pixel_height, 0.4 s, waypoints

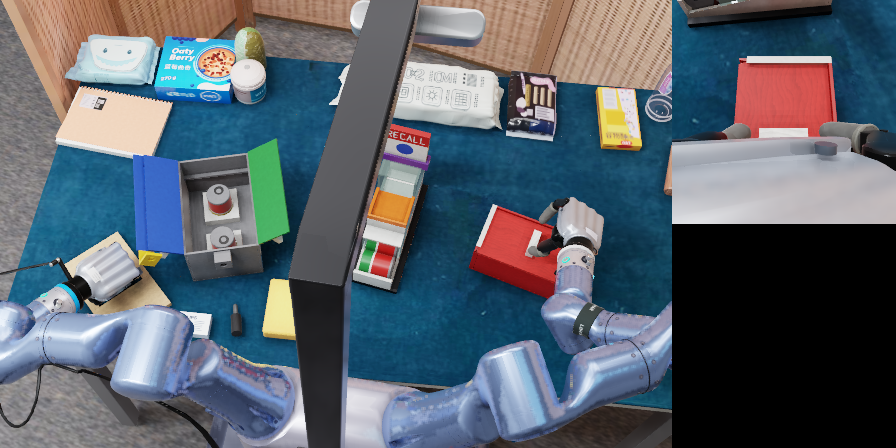R 370 1339 719, -58 77 27, 41 -1 91, 54, tips -23 70 136, -29 141 136, -29 83 76, -47 87 73, -63 88 64. L -419 1450 669, -5 100 6, 78 1 62, 13, tips 32 91 130, 37 124 129, 36 85 76, 53 87 71, 71 91 66. Camera 1463, 0 87 48, 100 0 0

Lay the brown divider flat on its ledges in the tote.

R540235124500500500507t500501500m500500500r500500500l500500500 L074235166488514508487i500500500
